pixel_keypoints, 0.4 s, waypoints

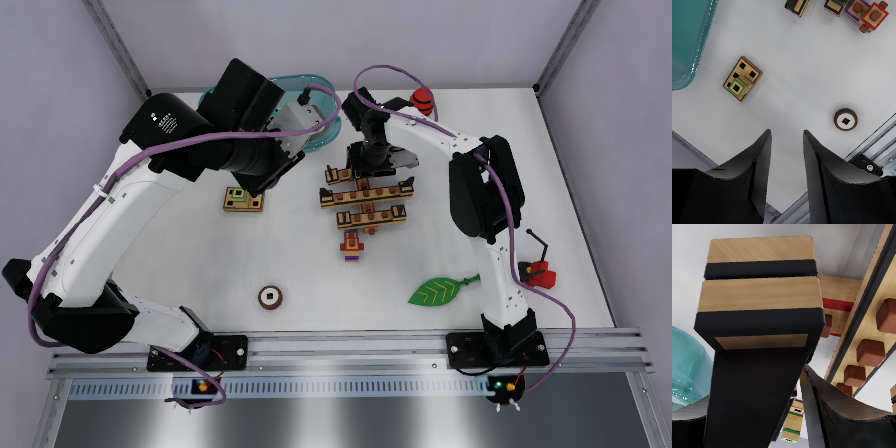R 41 -126 984, -6 25 97, 16 96 -24, 31. L -113 -79 675, 31 -3 95, 58 80 -16, 25. Camera 872, -1 -48 -88

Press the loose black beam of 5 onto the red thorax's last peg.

R523395509517416506520436509 L393419500441447499425412501
